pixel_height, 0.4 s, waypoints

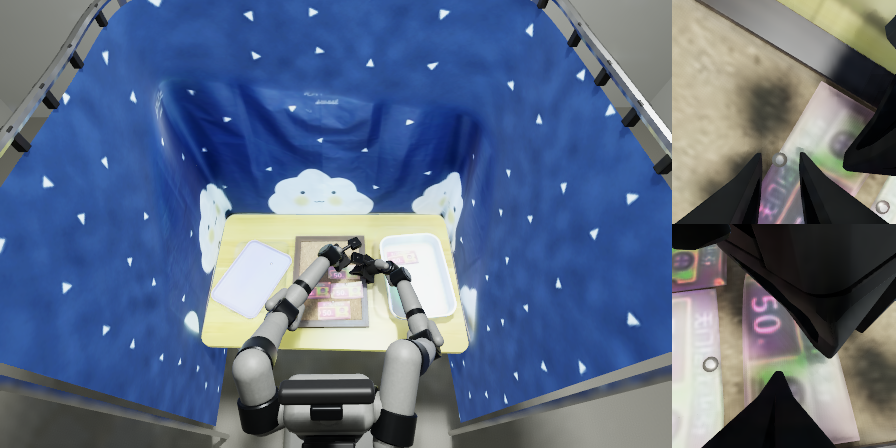R 50 1321 646, -77 63 9, 12 1 99, 0. L 18 1310 685, 33 93 19, 51 -1 -86, 24. Camera 1343, -1 83 56, 100 1 0

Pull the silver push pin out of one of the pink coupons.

L344265019500500500499
